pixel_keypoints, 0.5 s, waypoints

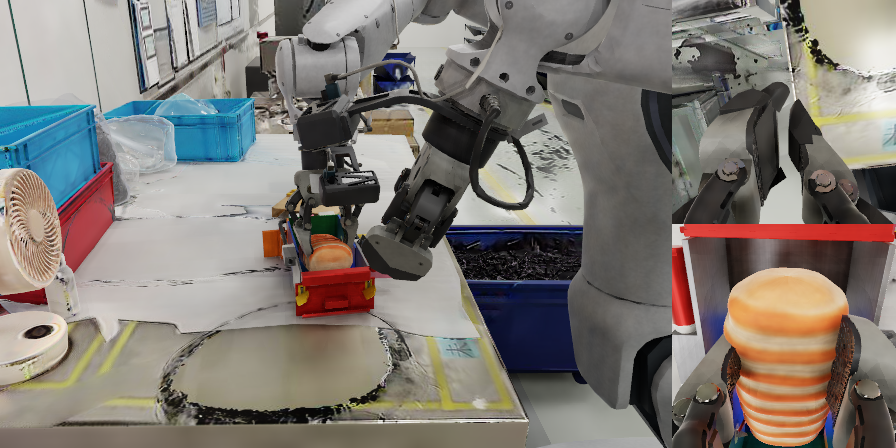R -12 38 794, 5 99 12, -98 7 -17, 49. L 46 33 513, -42 82 39, 12 -37 92, 0. Camera 400, 0 -93 -38

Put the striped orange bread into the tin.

R487409501521537503461545499 L620378500552549501552563501
